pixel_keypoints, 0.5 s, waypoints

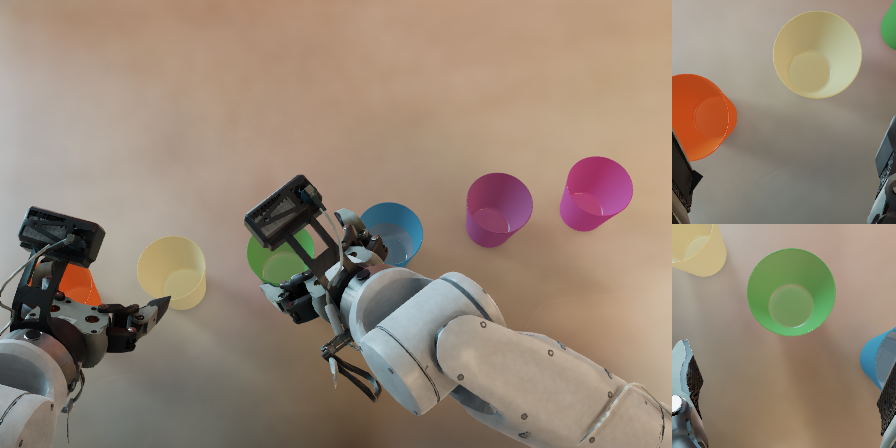R -32 36 876, -46 -24 85, 76 -60 24, 104. L -232 67 864, 18 -38 91, 97 24 -9, 105. Camera 994, 0 -36 -93

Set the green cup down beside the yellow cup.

done
